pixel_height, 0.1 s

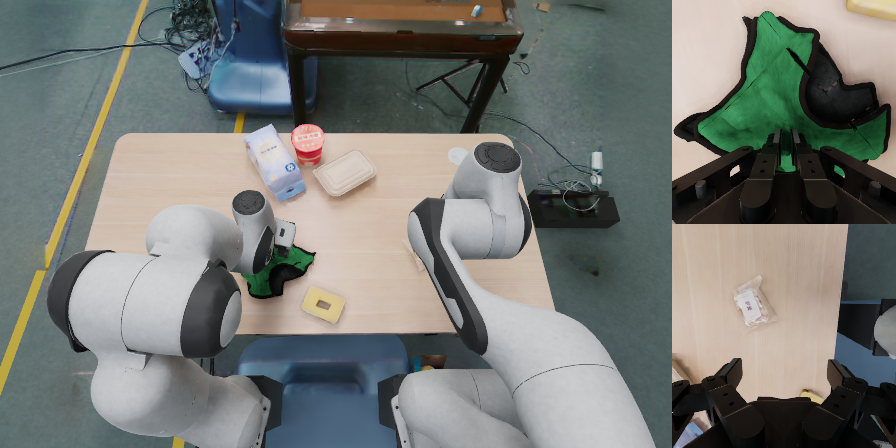R 258 805 339, 1 100 0, 3 0 -100, 85. L -175 1056 396, 0 100 1, -18 1 -98, 10. Camera 1105, 2 91 42, 100 -2 0

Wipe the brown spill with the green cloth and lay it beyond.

L257250066498503500490
